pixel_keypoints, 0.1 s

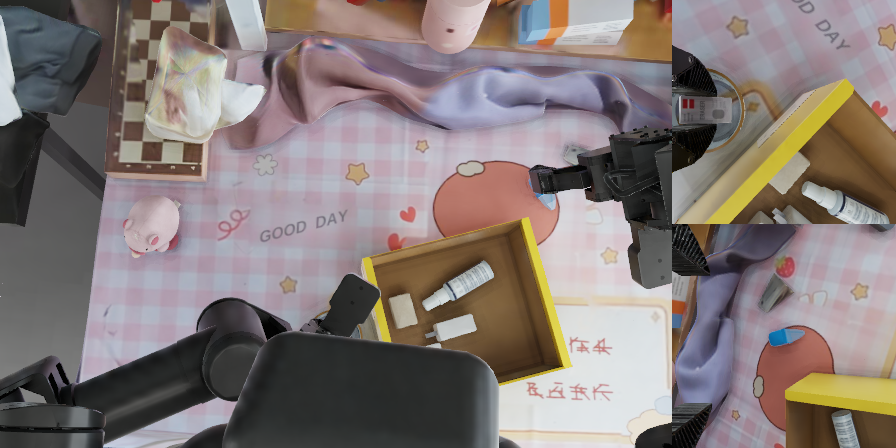R 315 -80 1088, -8 -14 99, -96 26 -4, 105. L -3 162 1192, 14 -7 99, 85 52 -9, 25. Camera 1263, 0 -16 -99

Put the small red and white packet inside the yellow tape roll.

R777419500784391500697427500 L484697507508678506488659505
